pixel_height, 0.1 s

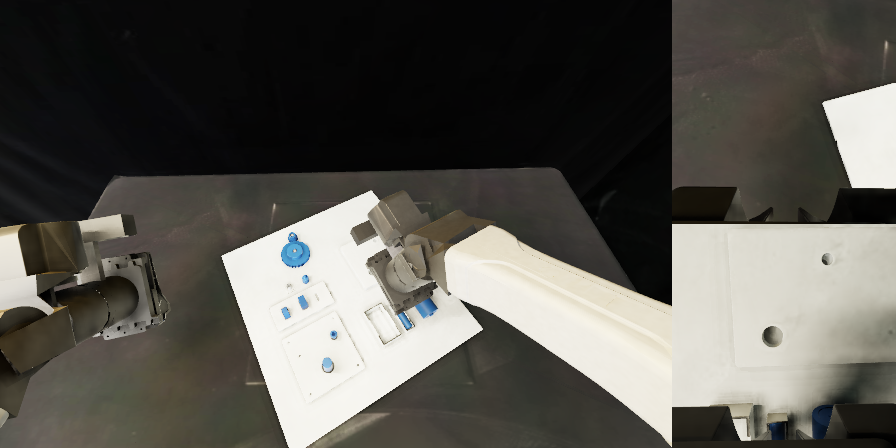R 115 520 169, -8 97 21, 89 -3 46, 21. L -284 441 137, -13 82 56, 98 0 22, 21. Camera 553, -1 83 56, 100 1 0

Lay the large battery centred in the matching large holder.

R404314031493499499501 L158310113500500500501
